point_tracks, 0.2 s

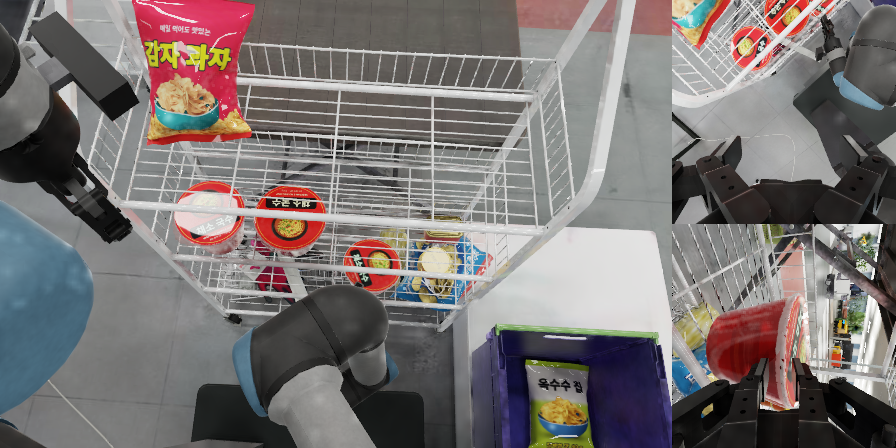R 47 163 1169, 45 -65 62, 17 -62 -77, 22. L -239 -24 485, -3 37 93, 71 66 -25, 85. Camera 756, 0 -36 -93
0: (332.9, 332.3, 1.094)
1: (353.9, 297.2, 1.185)
2: (357.4, 288.1, 1.152)
10: (24.6, 133.9, 0.374)
11: (124.6, 235.8, 0.472)
12: (62.3, 166.1, 0.498)

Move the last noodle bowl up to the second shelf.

0: (332.9, 332.2, 1.094)
1: (354.0, 296.8, 1.183)
2: (357.3, 288.2, 1.153)
10: (24.6, 133.9, 0.374)
11: (124.6, 235.8, 0.473)
12: (62.3, 166.1, 0.498)
